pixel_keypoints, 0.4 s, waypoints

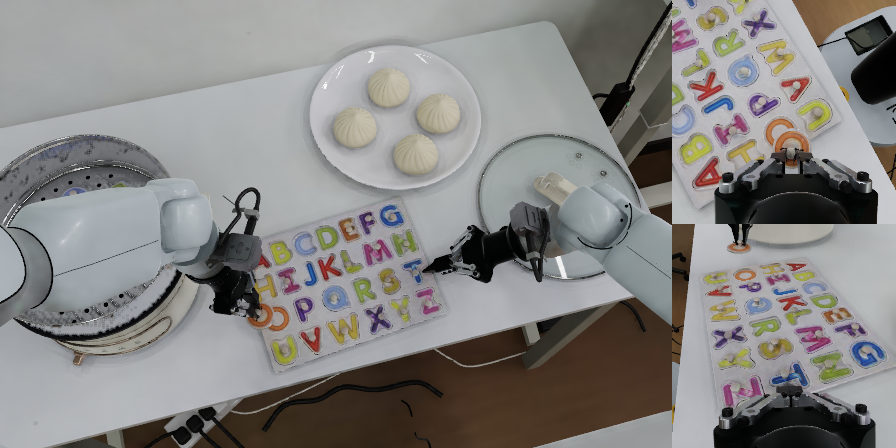R 153 79 1127, -72 30 63, -2 -91 41, 0. L -126 136 1050, 23 49 84, -20 87 -45, 8. Camera 1071, 0 -42 -91

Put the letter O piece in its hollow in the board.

R651542501592580502591563502 L411563514428631509436617504
